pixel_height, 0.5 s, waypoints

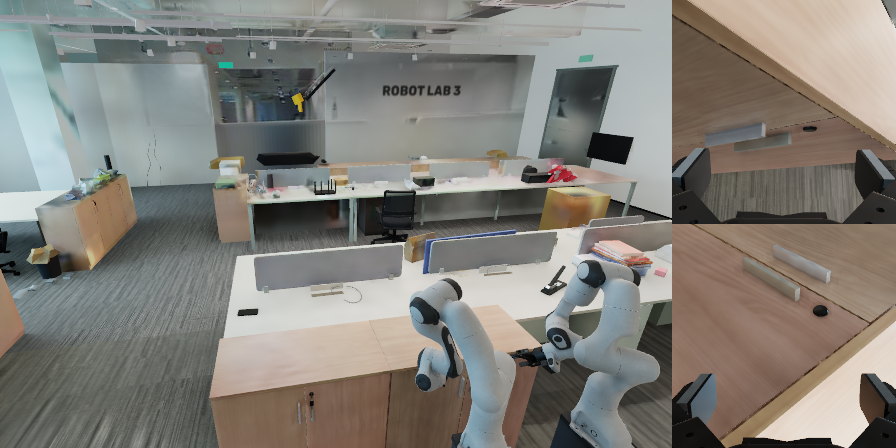R 934 1309 1386, -67 64 36, -72 -68 -14, 85. L 555 1315 1316, 57 49 66, 57 -81 11, 85. Camera 1750, 0 37 93, 100 0 0

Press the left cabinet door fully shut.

done
